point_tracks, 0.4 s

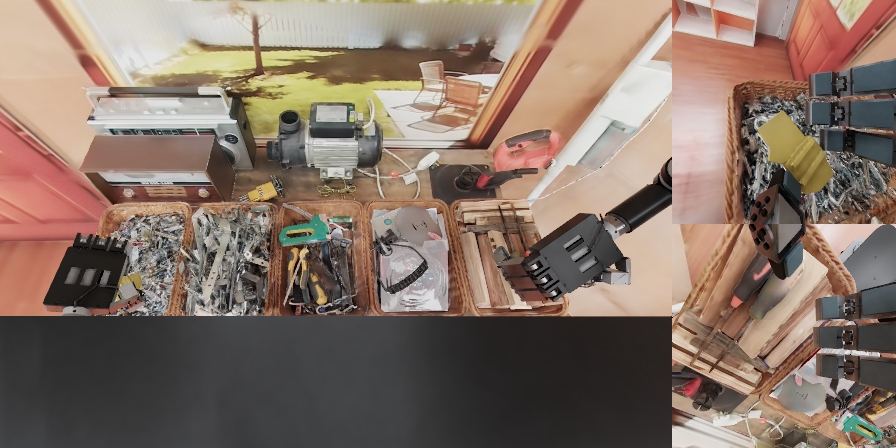R 447 110 727, 7 3 100, 100 3 -7, 44, tips -113 -63 132, -110 -112 131, -86 -132 133, -63 -152 126. L -499 145 757, -34 55 77, -64 -73 24, 34, tips -111 63 133, -114 119 130, -77 122 129, -55 141 122. Base. Head 0 63. Camera 864, 1 -45 -89
0: (567.0, 280.0, 0.608)
1: (517.8, 271.9, 0.730)
2: (547.1, 273.0, 0.725)
3: (-0.113, -0.063, 0.132)
4: (-0.110, -0.112, 0.131)
5: (-0.086, -0.132, 0.133)
6: (-0.063, -0.152, 0.126)
10: (115.4, 262.2, 0.665)
11: (119.5, 276.4, 0.763)
12: (130.6, 294.1, 0.750)
13: (-0.111, 0.063, 0.133)
14: (-0.114, 0.119, 0.130)
15: (-0.077, 0.122, 0.129)
16: (-0.055, 0.141, 0.122)
base: (0.000, 0.000, 0.000)
head: (-0.001, 1.100)

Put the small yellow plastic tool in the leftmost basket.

0: (567.0, 280.0, 0.608)
1: (517.8, 271.8, 0.729)
2: (547.0, 273.0, 0.725)
3: (-0.113, -0.064, 0.132)
10: (122.2, 266.1, 0.685)
11: (125.5, 279.7, 0.783)
12: (136.0, 296.4, 0.771)
16: (-0.055, 0.141, 0.121)
